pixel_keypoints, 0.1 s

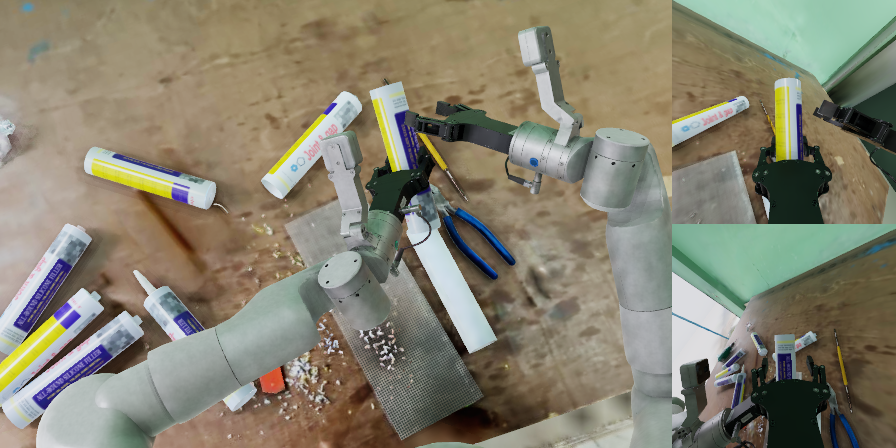R 131 -151 927, -75 -35 56, 65 -30 70, 71. L 102 -91 975, 30 -68 67, 82 -17 -54, 46. Camera 1048, 0 -36 -93

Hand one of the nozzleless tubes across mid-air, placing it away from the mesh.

R654372518560346518597328517 L549490500586400503553413497
